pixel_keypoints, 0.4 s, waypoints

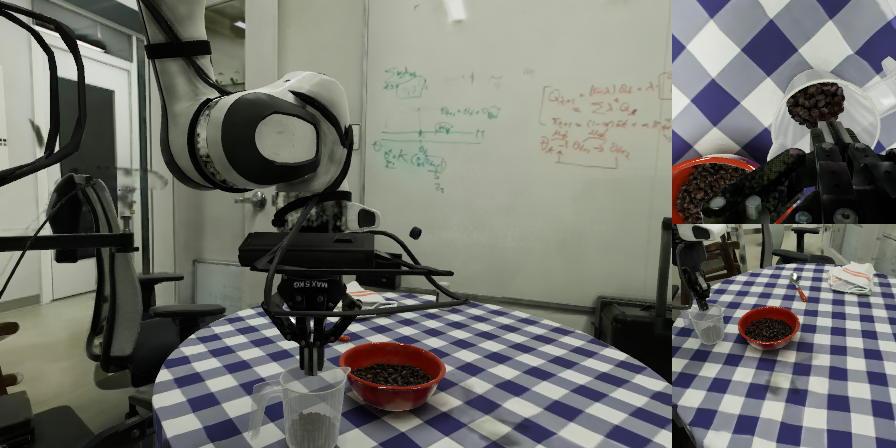R -30 176 494, -1 100 10, -99 -2 11, 5. Camera 323, 2 -100 -9

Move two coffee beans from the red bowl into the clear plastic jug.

R478607508485746507469744506
